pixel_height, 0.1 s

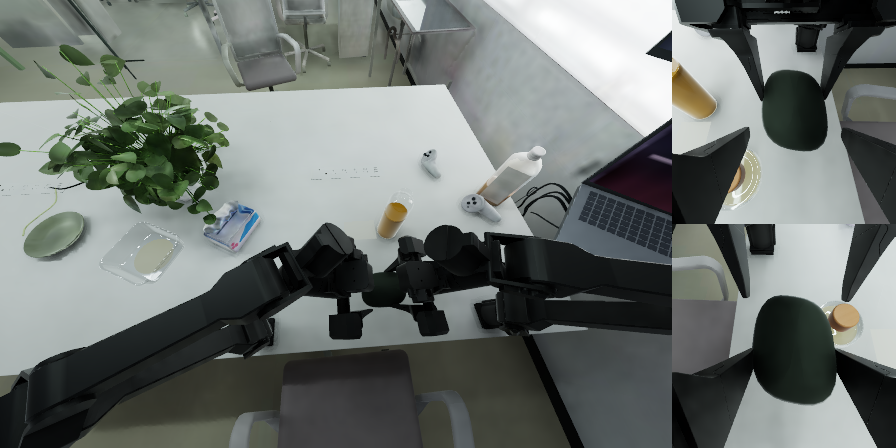R 127 458 77, -60 80 -4, -7 0 100, 68. L 64 443 76, 73 69 2, 4 0 -100, 86. Camera 603, 0 88 47, 100 0 0

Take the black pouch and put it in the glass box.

R393288145500500500493 L367288155500500500500
